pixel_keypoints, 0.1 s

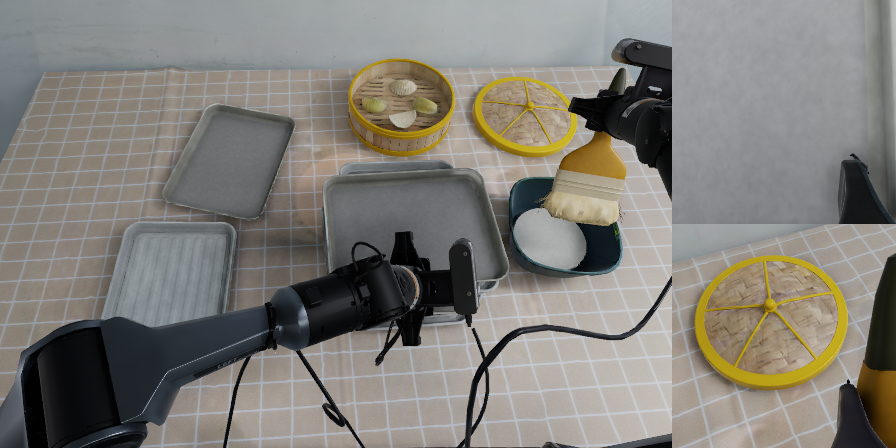R 407 -167 665, 24 -33 92, 95 27 -15, 31. L 122 90 648, 39 10 92, 5 99 -13, 24. Camera 727, 0 -50 -86

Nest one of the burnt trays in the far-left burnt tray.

R804345500766330496780334504 L561593502584607503583570500
